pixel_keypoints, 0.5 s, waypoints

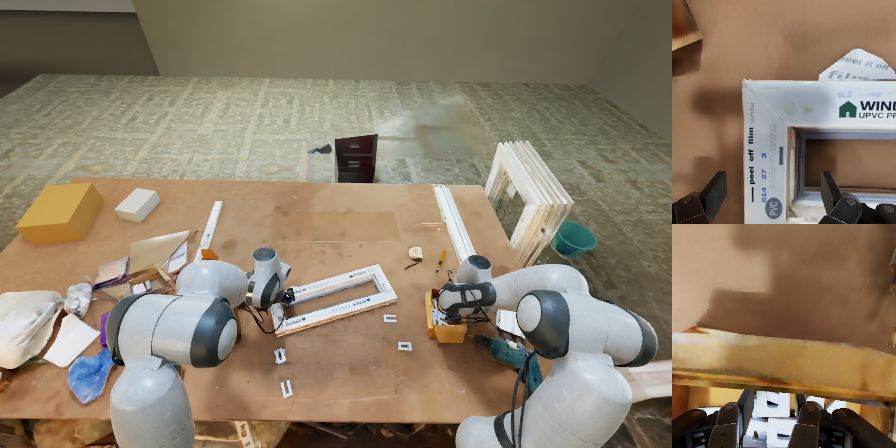R 445 360 1212, -3 69 72, 1 72 -69, 38. L -228 335 1185, -2 69 72, 94 -23 25, 80. Camera 1151, 2 -69 -73

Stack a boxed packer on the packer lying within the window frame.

R618612506608626502611642509 L438603500456620501428633499
